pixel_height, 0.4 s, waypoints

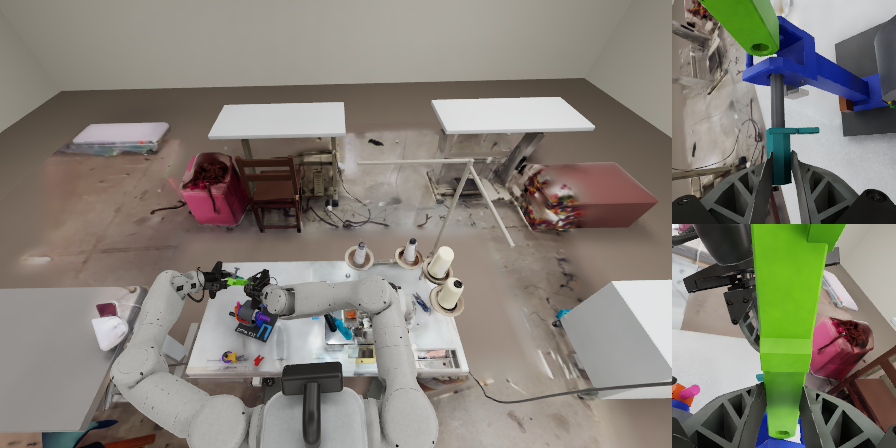R -370 964 547, -73 43 53, 30 -50 81, 20. L -435 1023 602, 58 66 47, -24 69 -68, 15. Camera 1216, -2 75 66, 100 2 0

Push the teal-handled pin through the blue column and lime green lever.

R246283249500500500487 L238278193500500500485
